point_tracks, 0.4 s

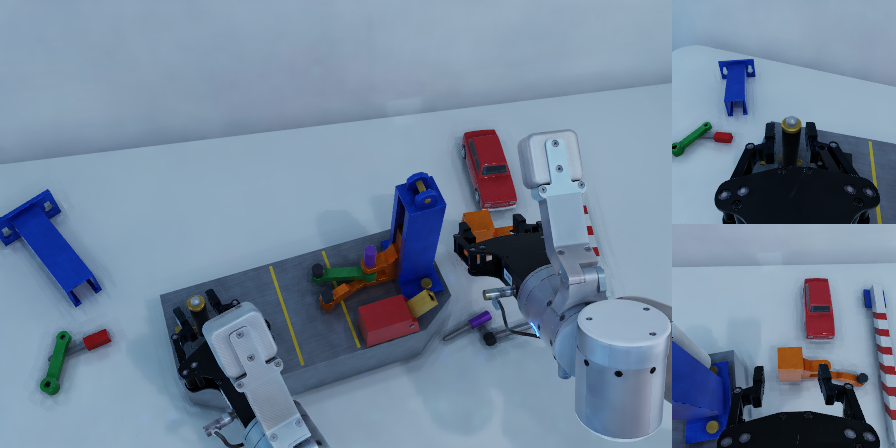R 161 8 742, -14 -38 92, 98 -15 9, 50. L -128 86 692, -54 -60 58, 83 -47 29, 27. Camera 731, 0 -55 -84
0: (542.0, 285.3, 0.632)
1: (461.4, 237.1, 0.738)
2: (527.7, 226.6, 0.745)
10: (262.5, 409.7, 0.622)
11: (222.8, 302.2, 0.699)
12: (178.8, 327.1, 0.685)

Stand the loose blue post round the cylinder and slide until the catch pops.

0: (541.9, 285.7, 0.632)
1: (461.5, 237.3, 0.738)
2: (527.4, 226.9, 0.745)
10: (274.2, 432.2, 0.579)
11: (230.5, 314.8, 0.656)
12: (183.2, 342.1, 0.642)
